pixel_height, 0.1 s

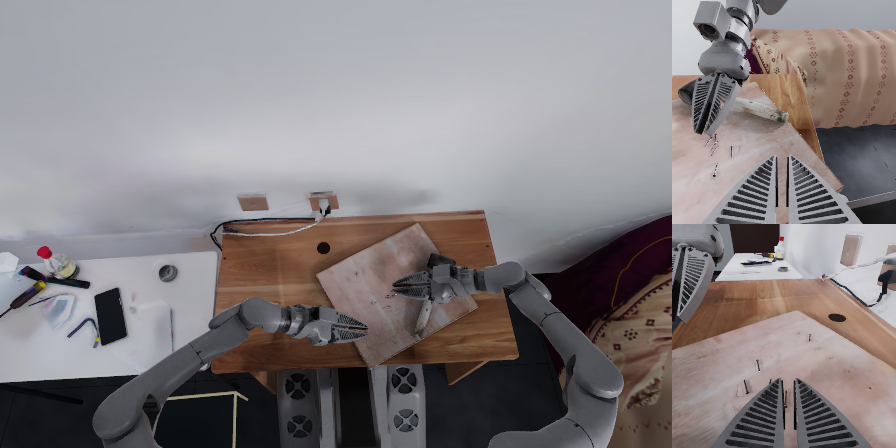R 174 1255 450, -85 52 11, 11 -2 99, 11. L 64 1211 308, 84 54 1, 2 0 -100, 10. Camera 1302, -1 88 47, 100 1 0

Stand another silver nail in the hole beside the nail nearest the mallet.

R397289040498502502501 L363331091500500500502
